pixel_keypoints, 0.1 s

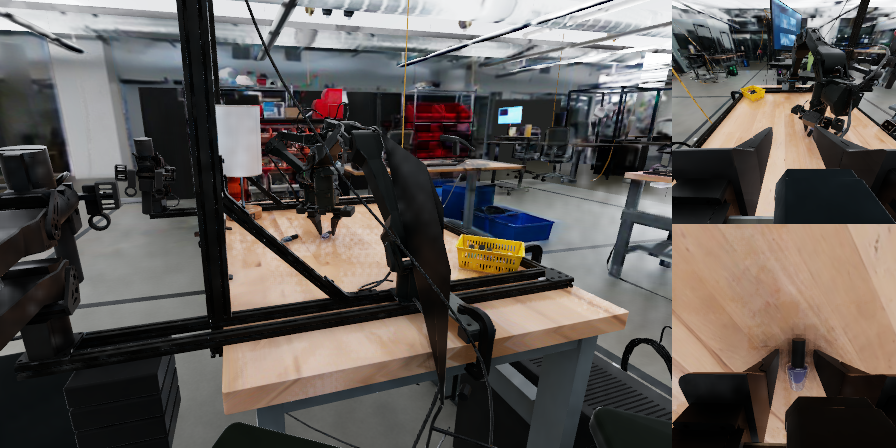R -29 26 1129, 5 93 35, 95 6 -32, 37. L 9 -225 1285, 26 50 -83, -96 7 -26, 45. Camera 351, 0 -96 -27

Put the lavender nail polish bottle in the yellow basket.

R489459500485512499498513502 L494391500493408499512407501
